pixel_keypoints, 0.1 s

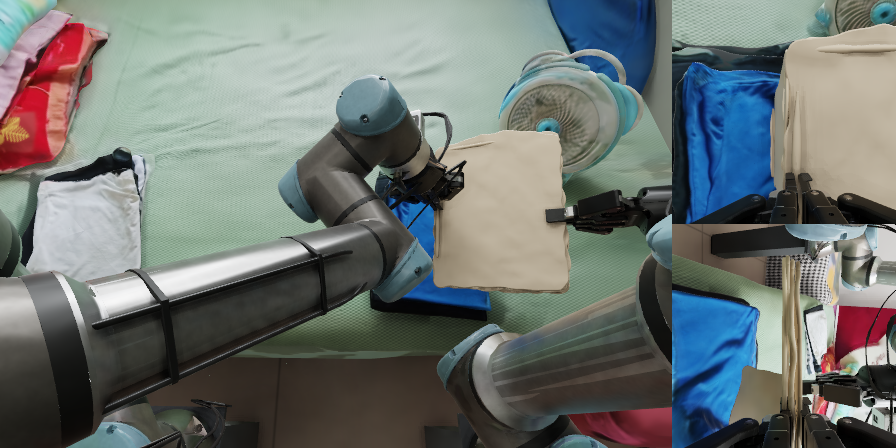R 360 -11 619, -89 6 45, -45 -34 -83, 9. L 187 -39 692, 49 34 81, 87 -8 -49, 5. Camera 814, -1 -45 -89

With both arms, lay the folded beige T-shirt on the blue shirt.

R763503588681510566682503579 L556443554581481554571482548
